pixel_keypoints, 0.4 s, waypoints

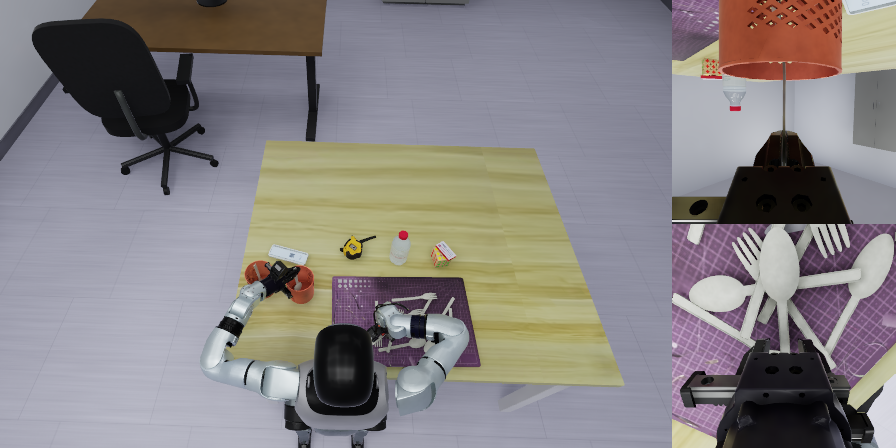R 155 337 1183, 5 53 84, 55 69 -47, 27. L -118 139 1149, 69 -35 64, -69 -60 41, 1. Camera 1184, 1 -57 -82

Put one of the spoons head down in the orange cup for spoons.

R552642500547658495551665506 L430595501454557509469580491
